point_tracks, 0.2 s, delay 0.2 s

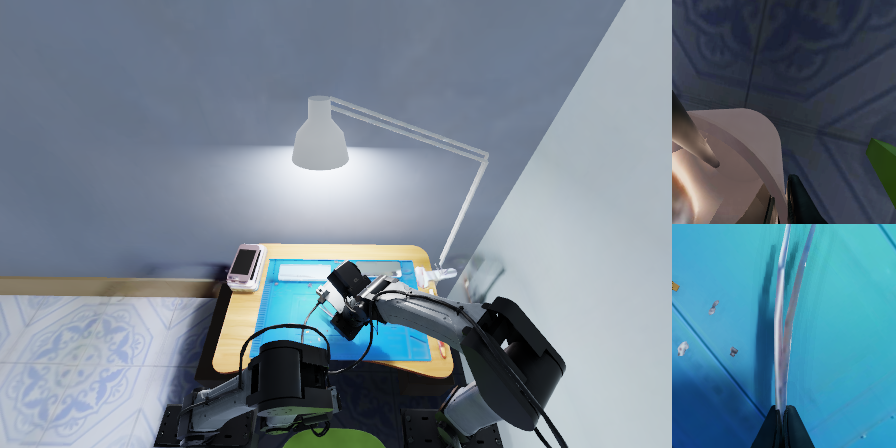R 18 255 769, -28 50 82, 61 -56 55, 3. L -66 499 844, 26 35 90, 23 88 -40, 7. Camera 795, -1 -65 -76
0: (358.9, 310.9, 0.671)
1: (340.1, 326.4, 0.763)
2: (345.6, 319.6, 0.776)
10: (296.7, 409.5, 0.736)
11: (313.6, 405.7, 0.839)
12: (311.7, 395.0, 0.850)

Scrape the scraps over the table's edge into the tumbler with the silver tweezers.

0: (358.8, 311.1, 0.671)
1: (340.3, 325.8, 0.764)
2: (345.0, 320.1, 0.775)
10: (298.0, 407.0, 0.734)
11: (315.8, 399.0, 0.841)
12: (314.2, 390.8, 0.848)
